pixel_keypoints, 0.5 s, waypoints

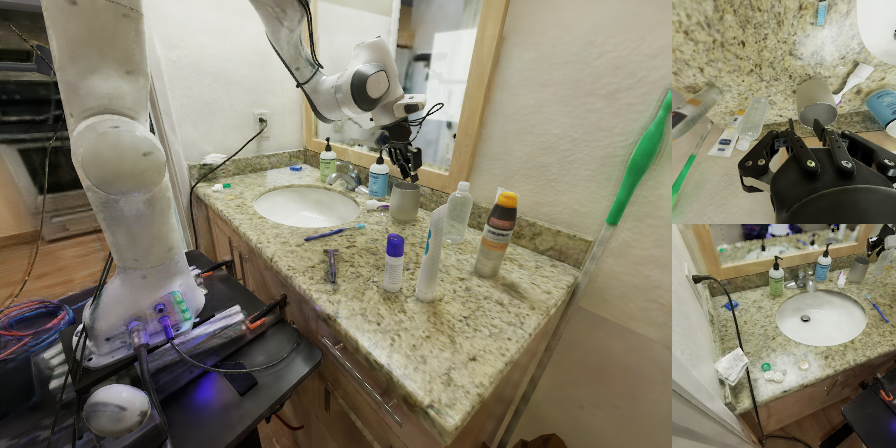R 206 -132 793, 39 78 48, -36 -35 86, 40. Camera 383, 1 -89 -45

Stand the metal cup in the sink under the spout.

R565398534583458532570450530
